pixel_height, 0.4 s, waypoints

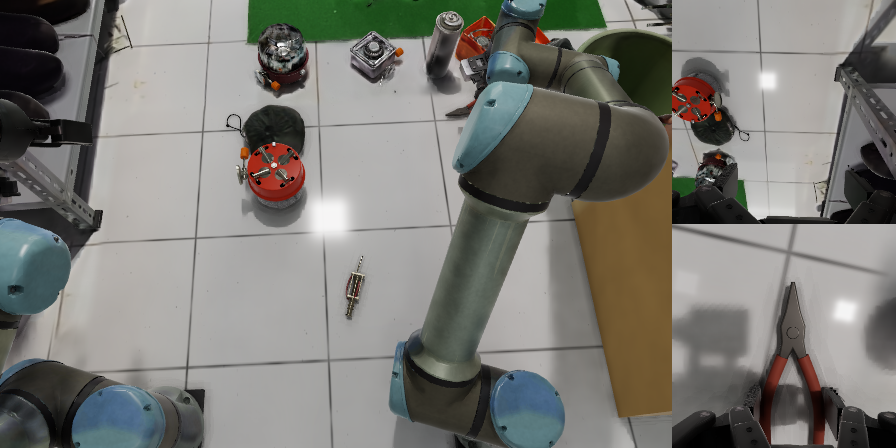R 344 1008 739, 0 100 1, -25 0 97, 54. L -403 603 390, 1 88 47, -100 2 -3, 88. Camera 1024, -1 92 39, 100 1 0

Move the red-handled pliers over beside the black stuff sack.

R483106013500500500522
